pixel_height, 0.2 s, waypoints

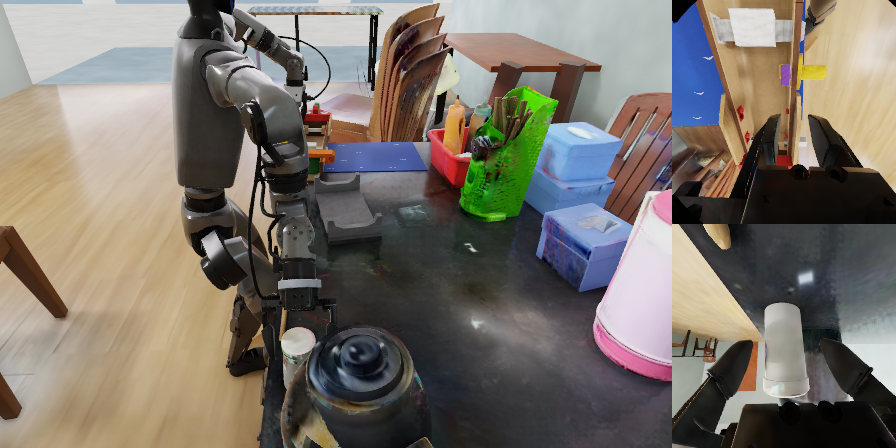R -49 476 402, 4 71 -71, 100 0 6, 74. L -117 412 1226, 0 100 2, -100 0 3, 31. Camera 519, 0 54 84, 100 0 0

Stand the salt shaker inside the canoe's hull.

R301360039499501501501 L297118113500500499500
